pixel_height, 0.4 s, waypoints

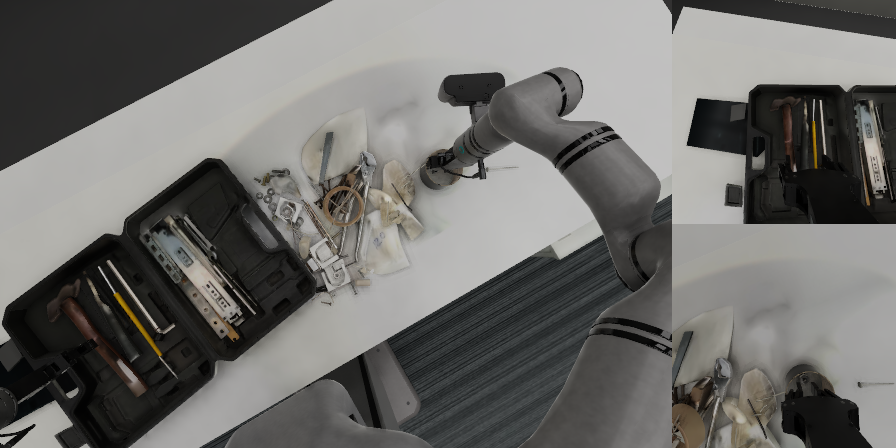R 240 672 175, 0 100 1, 100 0 9, 22. L -451 564 -192, -8 99 11, 79 0 62, 63. Camera 706, 1 100 8, 100 -1 0

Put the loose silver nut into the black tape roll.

R447165064500500500499 L072359142500500500501
